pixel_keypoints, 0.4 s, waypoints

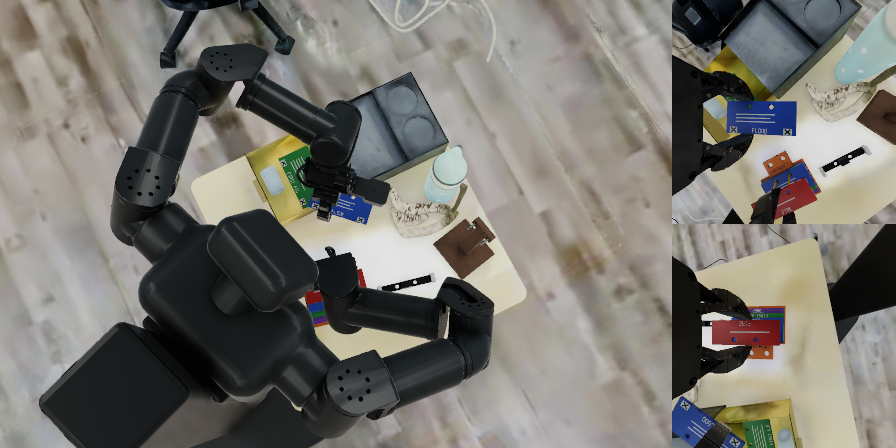R -4 142 1901, 1 19 98, -25 -95 19, 50. L -12 -57 1914, 1 21 98, -29 94 -19, 64. Camera 1981, 0 -20 -98

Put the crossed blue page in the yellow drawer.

R497583500501612500494575499 L484420503476459504493422501
